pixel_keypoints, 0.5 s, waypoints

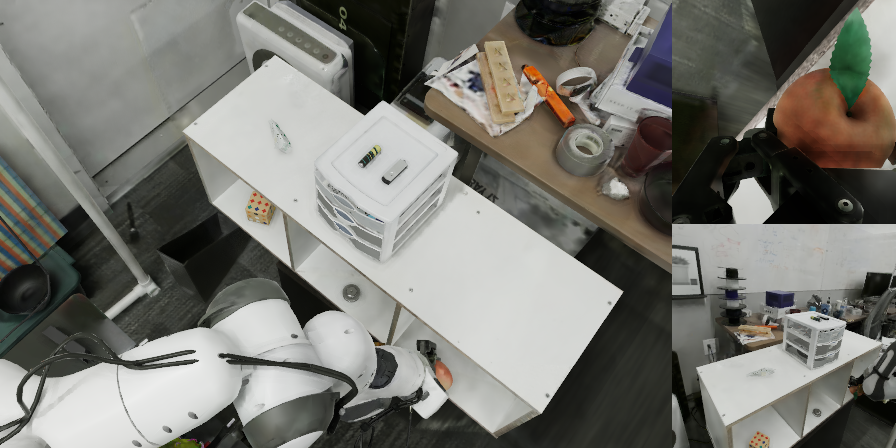R 219 335 1276, 44 27 86, 7 -96 26, 71. Camera 1333, 0 -46 -89

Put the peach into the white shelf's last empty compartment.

R608718511625738513625702503
